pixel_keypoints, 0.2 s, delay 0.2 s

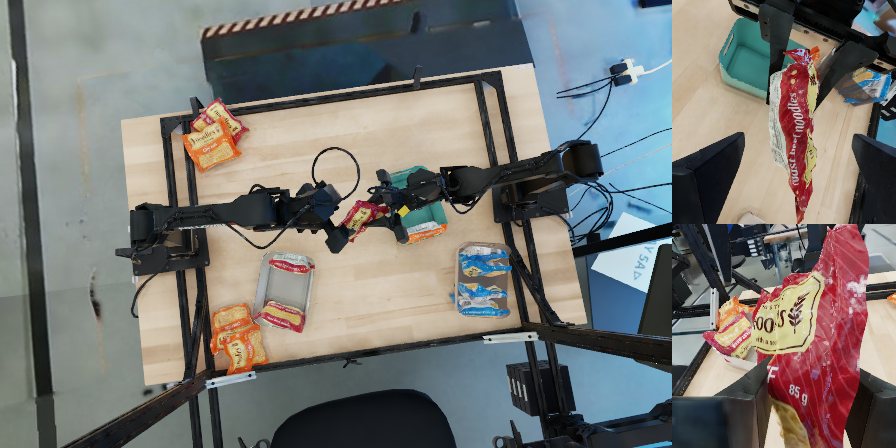R 66 -16 1226, -88 35 33, -25 -92 32, 32. L 15 -9 1180, 67 6 74, 48 72 -49, 71. Camera 1448, 0 -15 -99

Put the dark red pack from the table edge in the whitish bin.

R574463500529496504527484496 L474490510520515511502476507
